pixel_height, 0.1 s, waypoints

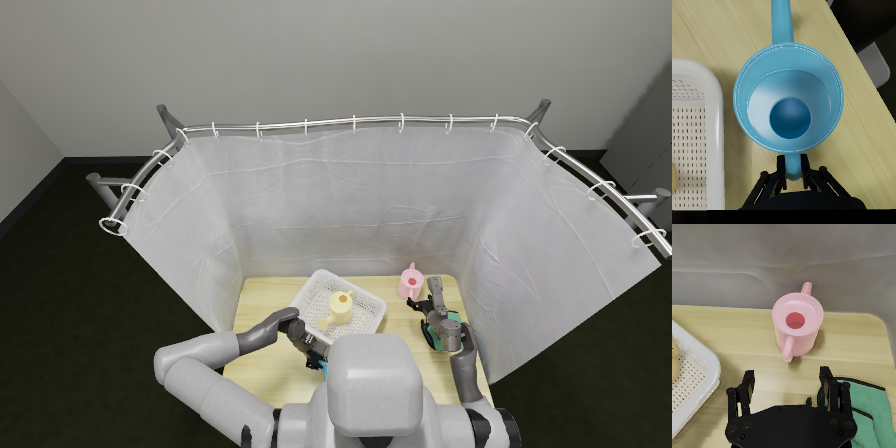R 292 1069 555, -11 60 79, 99 1 13, 72. L -79 1158 349, 34 93 -17, -45 0 -89, 15. Camera 1265, -2 75 66, 100 2 0

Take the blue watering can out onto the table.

L322365094500500500485
